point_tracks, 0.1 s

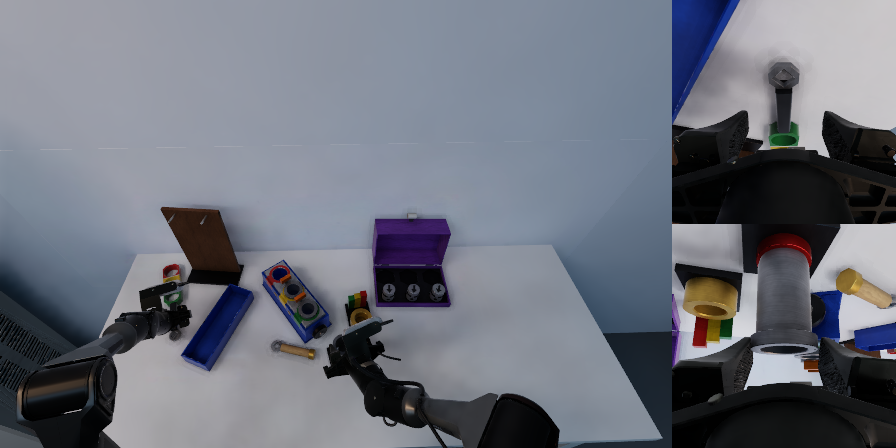R 19 292 832, -33 -13 94, -91 32 -27, 51. L -449 262 923, -17 23 96, -94 25 -23, 73. Camera 916, 0 -67 -74
0: (363.8, 370.6, 0.719)
1: (356.9, 338.3, 0.841)
2: (330.4, 350.5, 0.822)
10: (154.5, 323.0, 0.808)
11: (151.0, 326.5, 0.912)
12: (187.4, 315.6, 0.934)

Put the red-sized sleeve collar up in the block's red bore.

0: (363.8, 367.1, 0.706)
1: (354.4, 336.0, 0.827)
2: (332.3, 345.9, 0.810)
10: (154.5, 322.9, 0.808)
11: (150.9, 326.5, 0.912)
12: (187.5, 315.5, 0.934)
